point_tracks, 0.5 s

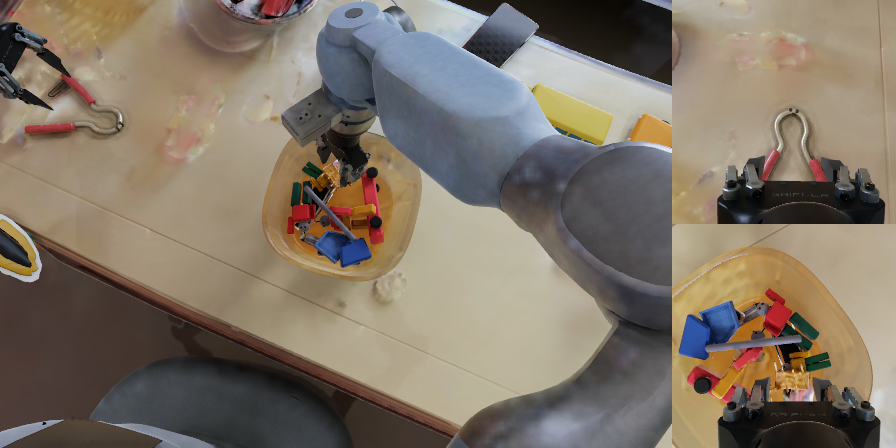R -3 -81 839, -10 33 94, -60 -77 21, 47. L -456 -219 872, 37 37 85, -32 91 -25, 63. Camera 869, 2 -27 -96
0: (342.1, 135.7, 0.727)
1: (346.8, 188.6, 0.832)
2: (321.2, 156.6, 0.846)
10: (-10.7, 42.1, 0.769)
11: (45.8, 112.1, 0.861)
12: (68.5, 69.1, 0.882)

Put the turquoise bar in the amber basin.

0: (398.4, 135.7, 0.684)
1: (384.1, 193.0, 0.788)
2: (370.1, 152.7, 0.805)
10: (-10.6, 42.1, 0.769)
11: (45.7, 112.4, 0.861)
12: (68.7, 68.8, 0.882)
